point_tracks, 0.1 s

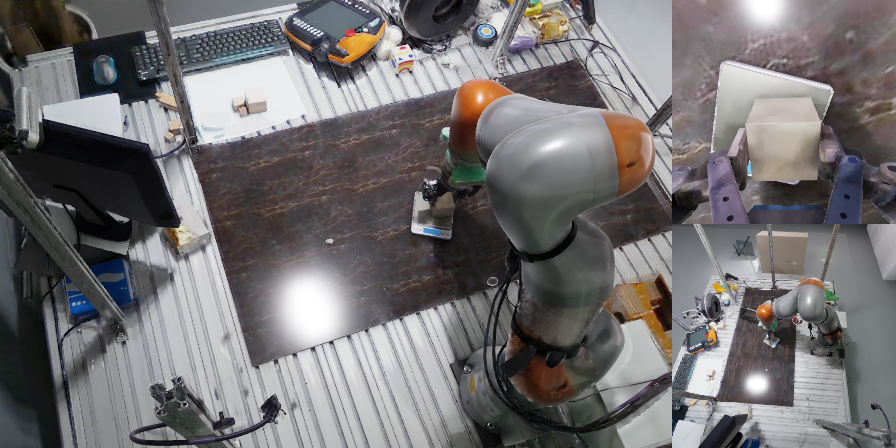R 273 -60 1496, -7 44 90, 99 -6 10, 51. Camera 1349, 7 -44 -89
0: (454.7, 176.4, 1.388)
1: (429.5, 201.1, 1.492)
2: (456.4, 199.6, 1.500)

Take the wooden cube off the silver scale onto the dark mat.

0: (454.7, 176.4, 1.388)
1: (437.2, 200.7, 1.494)
2: (448.8, 200.0, 1.497)
